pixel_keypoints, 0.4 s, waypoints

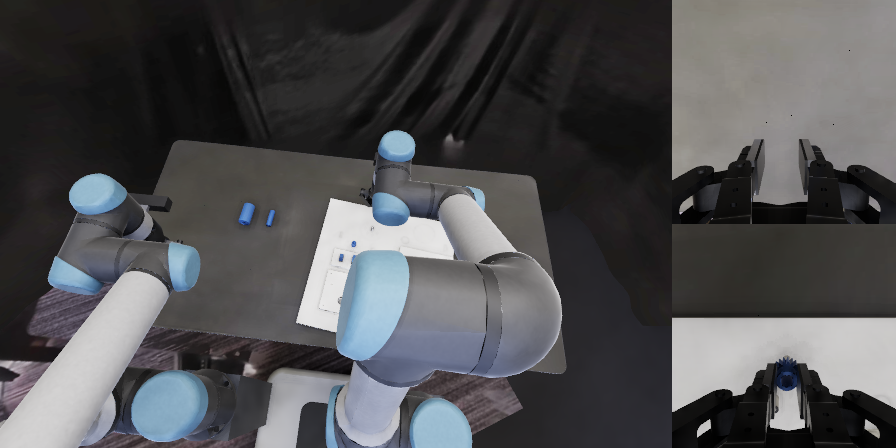R 126 -39 1010, -1 44 90, 97 21 -9, 14. L -410 76 859, -1 44 90, 100 9 -3, 25. Camera 951, 2 -44 -90

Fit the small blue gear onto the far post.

R550447504540479503548481504 L308516500340548500325545500
